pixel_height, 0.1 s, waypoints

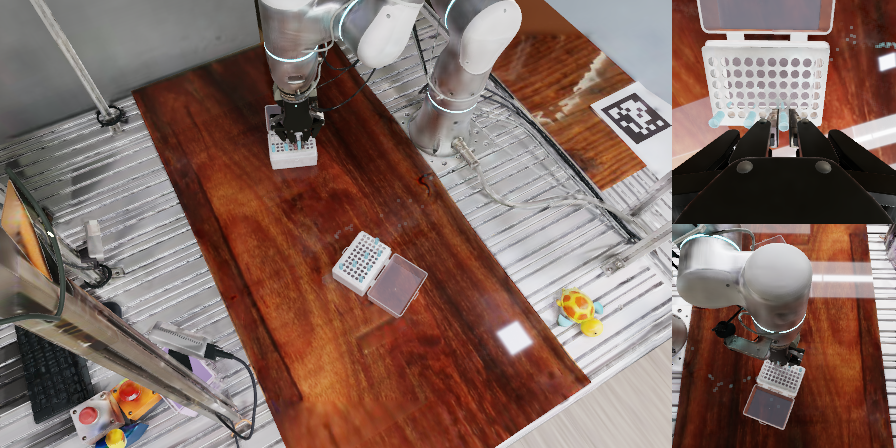R -69 924 686, 0 100 0, 99 0 15, 9. Camera 1001, 2 89 45, 100 -2 0

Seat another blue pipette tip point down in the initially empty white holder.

R300144074500501500491
